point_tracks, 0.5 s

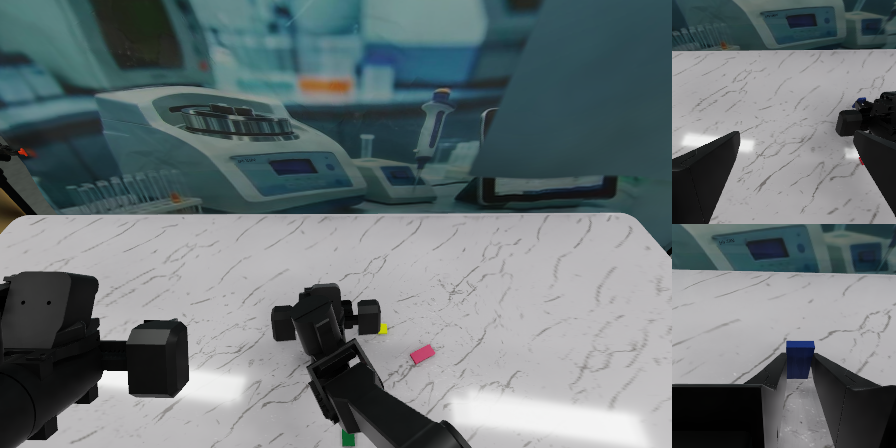R -22 145 651, -7 -35 93, 100 -6 6, 17. L -227 114 368, 2 -9 100, 100 0 -2, 86. Camera 619, -1 -69 -72
0: (328.1, 340.0, 0.539)
1: (315.5, 299.2, 0.650)
2: (334.3, 297.9, 0.652)
10: (28.2, 391.5, 0.249)
11: (178.1, 327.7, 0.367)
12: (83.5, 326.6, 0.370)

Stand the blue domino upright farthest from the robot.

0: (328.2, 343.6, 0.549)
1: (317.0, 302.8, 0.660)
2: (333.4, 301.7, 0.662)
10: (28.3, 391.6, 0.249)
11: (178.1, 327.7, 0.367)
12: (83.5, 326.7, 0.370)
